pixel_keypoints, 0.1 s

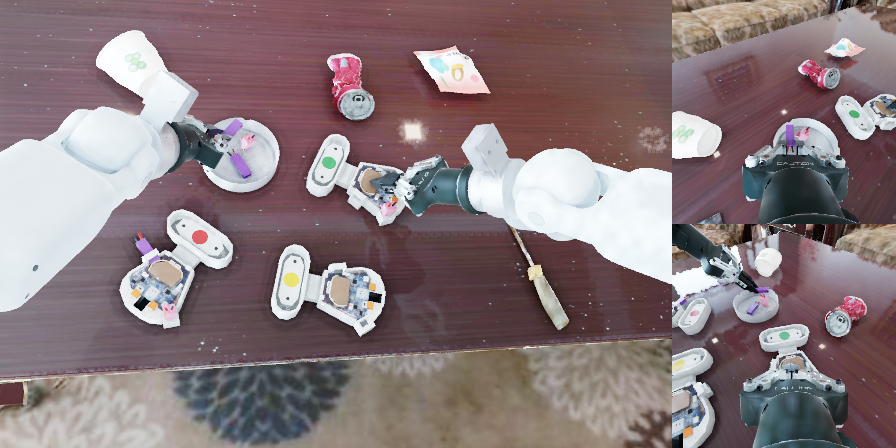R 58 -62 982, -69 -8 72, 56 -69 45, 0. L -163 -129 959, 26 -19 95, 80 58 -10, 13. Camera 866, 19 -42 -89

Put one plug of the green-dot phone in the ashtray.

R603448504536451504543438504 L350380504402384503376357505
